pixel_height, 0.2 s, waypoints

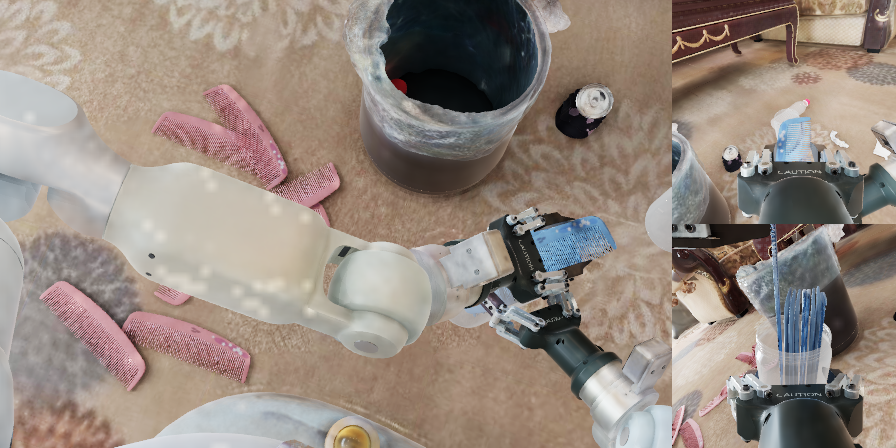R 211 1062 255, -53 37 77, 81 50 31, 86. L 270 906 254, 79 52 32, 33 8 -94, 49. Camera 1215, 0 96 29, 100 0 0

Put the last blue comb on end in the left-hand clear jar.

R497274153500500500459 L546258266500500501457
